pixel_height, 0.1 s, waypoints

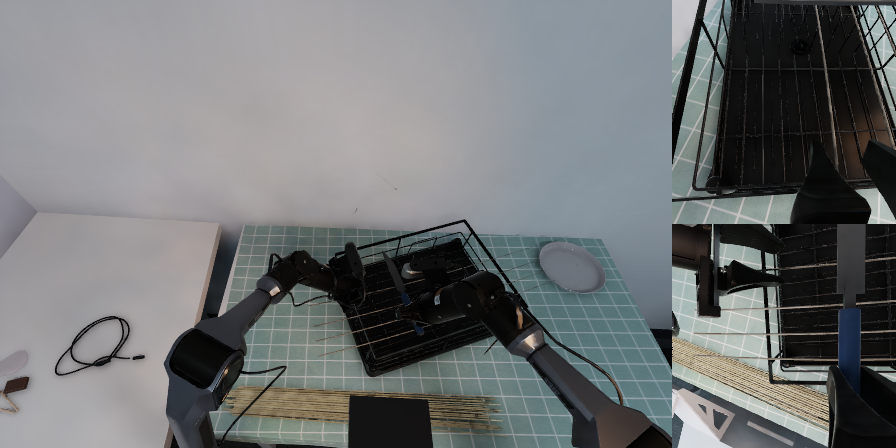R 168 697 320, -28 93 25, 95 22 24, 15. L 61 770 417, 67 73 14, 25 -4 -97, 33. Camera 925, 0 77 63, 100 0 0

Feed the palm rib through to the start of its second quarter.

R414315229500500501485 L367292139501499503501
